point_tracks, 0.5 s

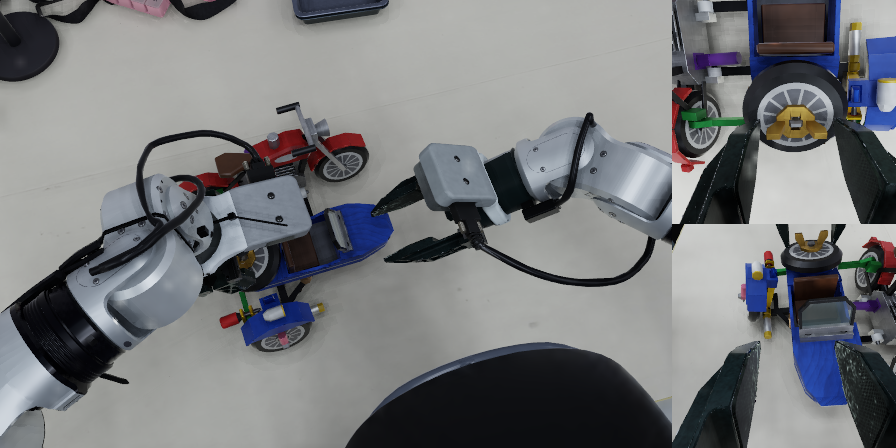R 49 8 597, -84 37 40, -25 -91 33, 42. L -90 30 611, 23 20 95, 30 92 -26, 42. Camera 684, 0 -34 -94
0: (514.6, 179.6, 0.549)
1: (399.1, 264.4, 0.586)
2: (380.3, 202.2, 0.607)
10: (181.1, 232.0, 0.496)
11: (248.3, 287.7, 0.603)
12: (231.0, 225.5, 0.619)

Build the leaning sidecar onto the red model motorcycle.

0: (514.5, 179.6, 0.549)
1: (399.2, 264.7, 0.587)
2: (380.2, 201.8, 0.607)
10: (160.7, 223.1, 0.466)
11: (234.8, 283.5, 0.572)
12: (217.2, 218.0, 0.588)
